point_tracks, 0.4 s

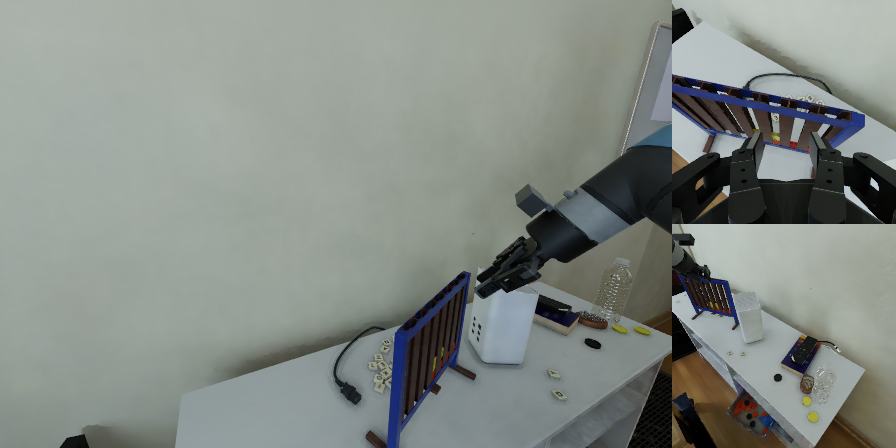R 266 103 470, -51 66 54, 52 -27 81, 41. Camera 503, 0 -96 -28
0: (551.9, 239.3, 0.405)
1: (485.9, 290.7, 0.445)
2: (487.9, 275.1, 0.495)

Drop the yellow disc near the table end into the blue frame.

0: (586.7, 214.7, 0.447)
1: (555.1, 282.1, 0.456)
2: (530.7, 264.8, 0.514)
